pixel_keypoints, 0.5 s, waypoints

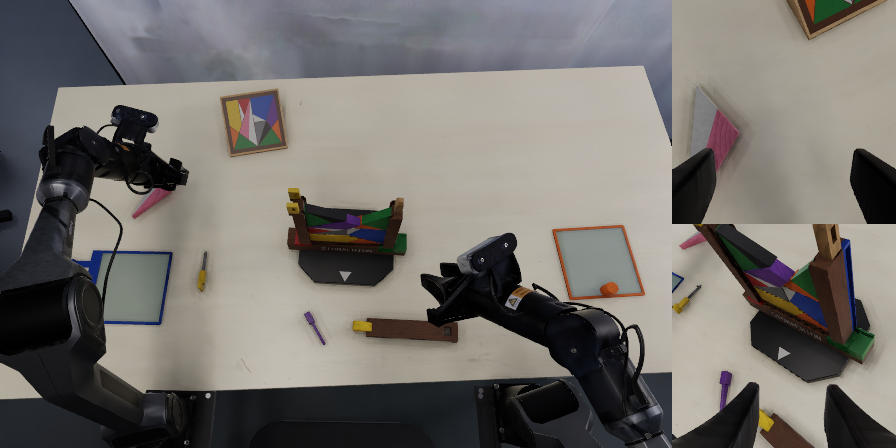R 152 78 695, -56 -20 81, 81 -36 47, 33. L -317 -101 861, 19 -3 98, 94 29 -17, 71. Camera 907, -1 -37 -93

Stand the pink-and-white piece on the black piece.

R677639509596598503623579507 L283405608337440596296418594
